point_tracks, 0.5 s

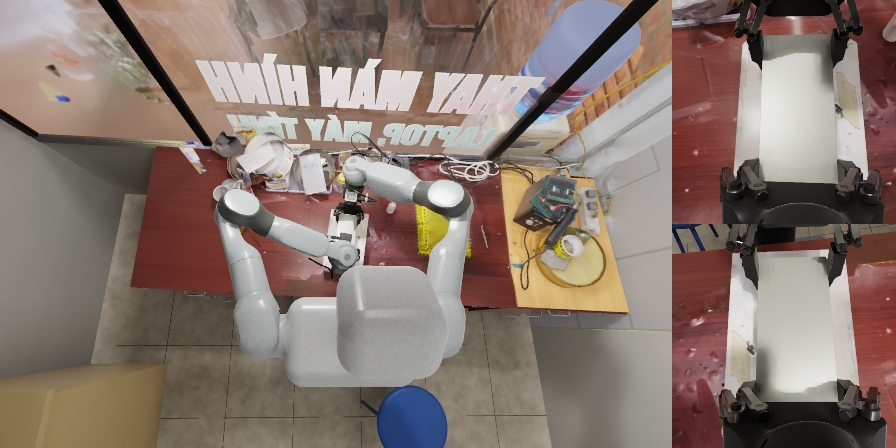R 48 0 1340, -6 60 79, -99 -14 3, 78. L 33 103 1300, 3 -2 100, 99 14 -3, 78. Camera 1413, 1 -29 -96
0: (350.2, 205.5, 1.245)
1: (359.1, 225.6, 1.339)
2: (335.9, 222.5, 1.342)
10: (343.9, 252.6, 1.180)
11: (356.1, 251.0, 1.299)
12: (332.3, 247.6, 1.302)

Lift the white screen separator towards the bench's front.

0: (350.4, 202.8, 1.229)
1: (357.2, 222.8, 1.323)
2: (338.2, 220.3, 1.326)
10: (344.2, 250.6, 1.165)
11: (354.4, 248.4, 1.284)
12: (334.6, 245.7, 1.286)
